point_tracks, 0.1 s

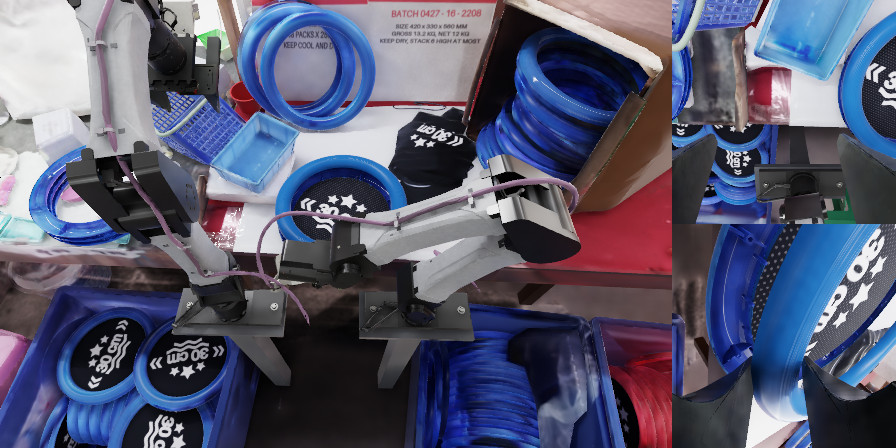R 22 59 782, -12 -4 99, -20 -98 -6, 33. L -259 -218 672, 4 8 100, 100 2 -4, 87. Camera 762, -3 -53 -84
0: (356.3, 260.1, 0.663)
1: (349.0, 264.6, 0.784)
2: (343.9, 239.9, 0.780)
10: (157.8, 70.6, 0.552)
11: (221.3, 103.3, 0.670)
12: (162.9, 102.9, 0.674)

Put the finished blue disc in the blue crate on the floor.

0: (358.0, 261.4, 0.663)
1: (348.2, 258.5, 0.783)
2: (346.2, 249.2, 0.781)
10: (166.8, 69.2, 0.566)
11: (221.1, 105.0, 0.682)
12: (180.1, 102.3, 0.688)
